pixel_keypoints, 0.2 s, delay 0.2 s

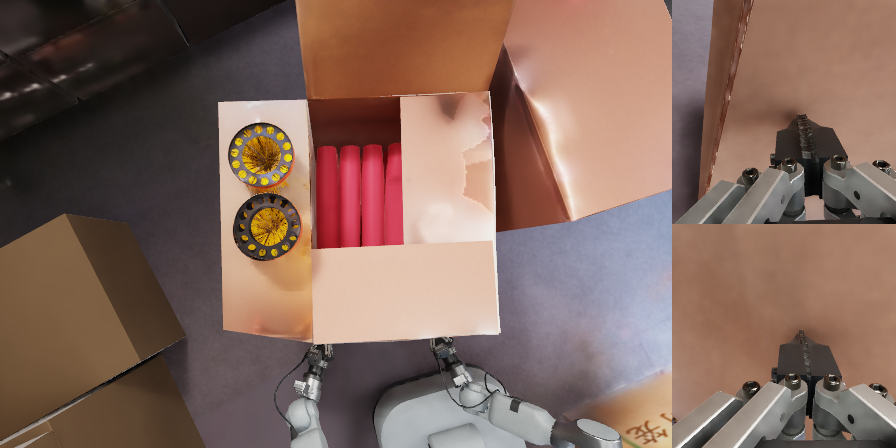R 339 349 1375, -39 -81 43, 80 -53 -27, 0. L -23 361 1319, 29 -80 52, 92 8 -39, 0. Camera 1794, 0 -8 -100

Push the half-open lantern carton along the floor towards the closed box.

R609686508590642508594638508 L482701505495652505490651505
